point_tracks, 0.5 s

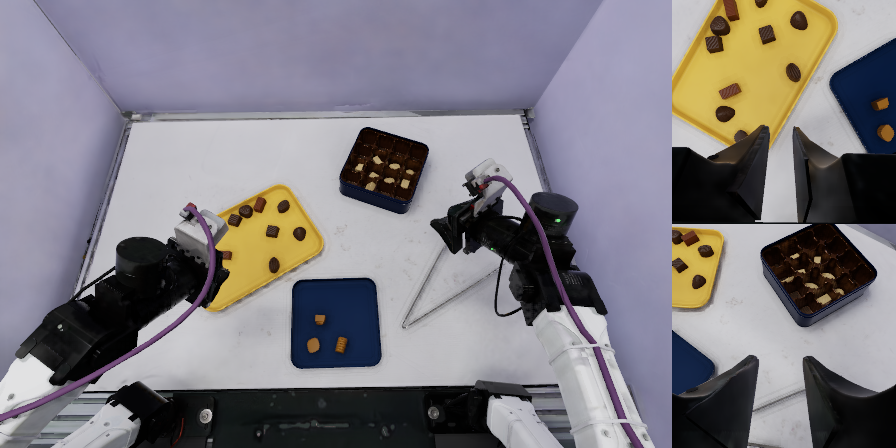R 199 -14 664, -55 -49 68, 80 -55 25, 39. L -205 80 643, 38 -33 86, 88 43 -21, 19. Camera 803, -1 -44 -90
0: (501.4, 251.7, 0.583)
1: (433.4, 225.1, 0.657)
2: (456.6, 207.7, 0.672)
10: (167.3, 304.7, 0.539)
11: (229.1, 274.2, 0.639)
12: (211.2, 264.0, 0.647)

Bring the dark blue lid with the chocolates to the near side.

0: (501.4, 251.8, 0.583)
1: (433.4, 225.0, 0.657)
2: (456.7, 207.6, 0.671)
10: (167.6, 305.1, 0.541)
11: (229.4, 274.9, 0.640)
12: (211.1, 264.5, 0.649)
